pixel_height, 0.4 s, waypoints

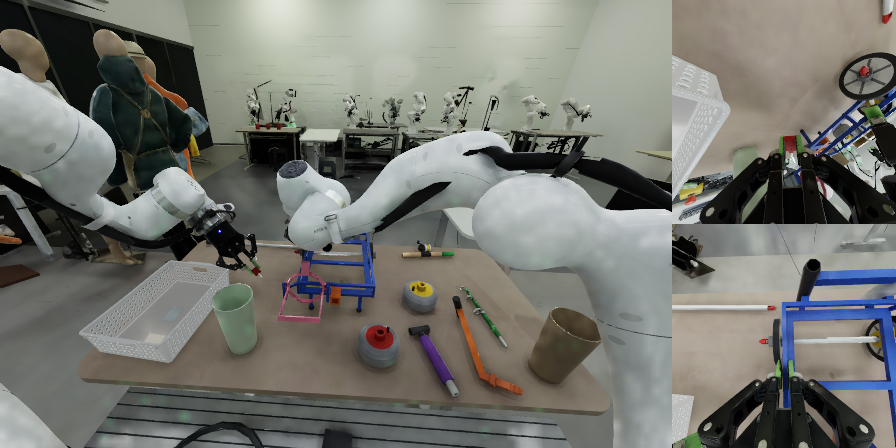R -90 463 702, 1 90 44, 100 1 -5, 8. L -241 472 595, 59 80 -12, 68 -41 61, 19. Camera 571, 1 47 88, 100 -1 0

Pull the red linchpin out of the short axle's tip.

R308247108500500500492 L262275090483453526481
